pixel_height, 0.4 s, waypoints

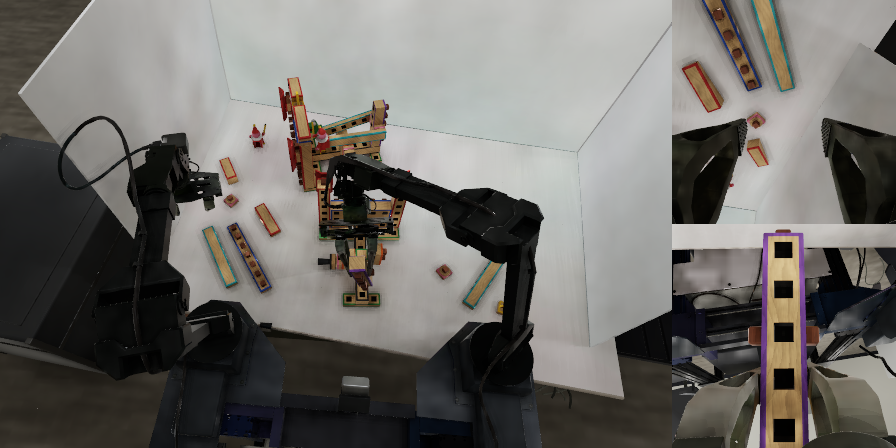R 56 764 330, 10 64 -77, 98 -19 -3, 31. L -308 743 465, -11 98 15, -97 -7 -22, 55. Camera 996, 1 87 50, 100 -1 0

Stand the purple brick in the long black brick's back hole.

R360275211501499500469 L191207253501498500501
